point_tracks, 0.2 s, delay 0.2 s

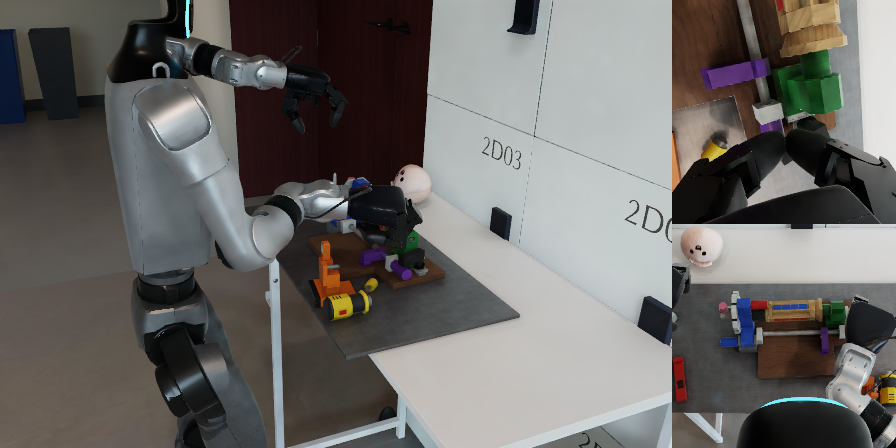R 100 33 1025, 30 75 59, 92 -40 4, 0, tips -13 84 122, -12 91 121, -50 44 59. L -35 -196 1230, 16 90 41, 98 -19 4, 51, tips 13 53 125, 14 112 132, 46 41 54. Camera 514, 1 -92 -40
0: (378.1, 186.8, 0.954)
1: (391.3, 246.6, 1.025)
2: (402.4, 241.7, 1.026)
3: (-0.013, 0.084, 0.122)
4: (-0.012, 0.091, 0.121)
5: (-0.050, 0.044, 0.059)
10: (307.7, 63.9, 1.181)
11: (336.0, 121.6, 1.232)
12: (300.8, 128.2, 1.229)
13: (0.013, 0.053, 0.125)
14: (0.014, 0.112, 0.132)
15: (0.046, 0.041, 0.054)

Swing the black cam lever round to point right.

0: (380.2, 201.2, 0.954)
1: (393.2, 260.0, 1.025)
2: (404.3, 255.2, 1.025)
5: (-0.050, 0.044, 0.058)
10: (307.7, 63.9, 1.181)
11: (337.2, 121.4, 1.232)
12: (299.5, 128.5, 1.229)
